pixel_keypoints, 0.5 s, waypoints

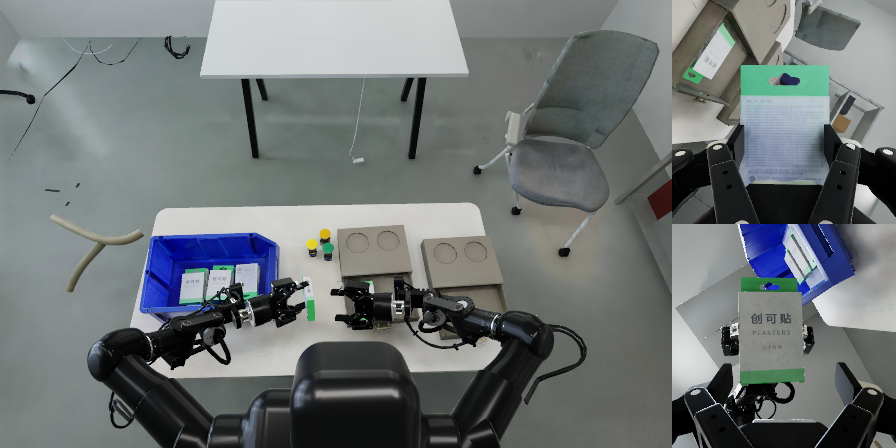R -8 219 1055, -97 2 24, 13 87 48, 87. L -81 196 1084, 87 -22 43, 1 -88 -48, 66. Camera 1275, 1 -49 -87

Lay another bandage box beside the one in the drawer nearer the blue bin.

R540627492493595485497647487 L436630500476591498478624494
